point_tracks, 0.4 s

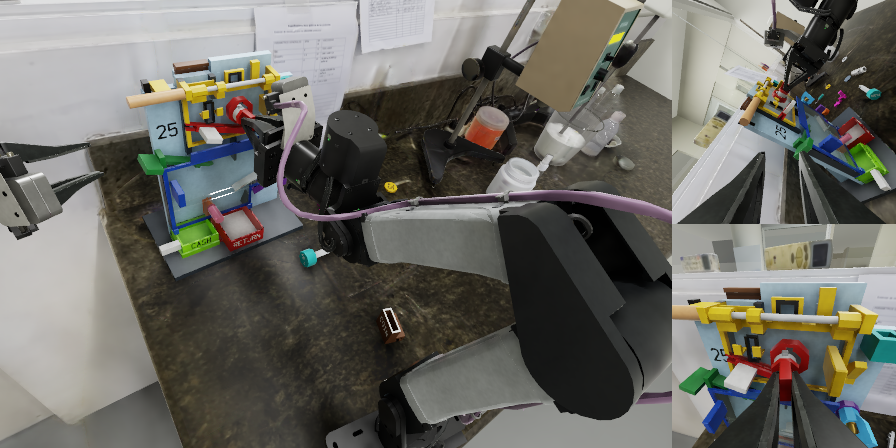R -120 -143 544, -71 -60 36, 68 -45 58, 9. L -287 -70 432, 71 -41 58, 20 90 40, 28. Camera 597, 20 -64 -74
0: (310.1, 169.9, 0.500)
1: (244.1, 127.2, 0.536)
2: (260.2, 121.2, 0.552)
10: (-53.7, 202.2, 0.363)
11: (92.8, 182.2, 0.441)
12: (73.3, 141.5, 0.422)

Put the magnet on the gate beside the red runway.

0: (311.6, 169.1, 0.502)
1: (248.3, 125.1, 0.539)
2: (259.5, 121.0, 0.551)
10: (-53.6, 202.5, 0.363)
11: (92.9, 182.4, 0.441)
12: (73.5, 141.9, 0.422)
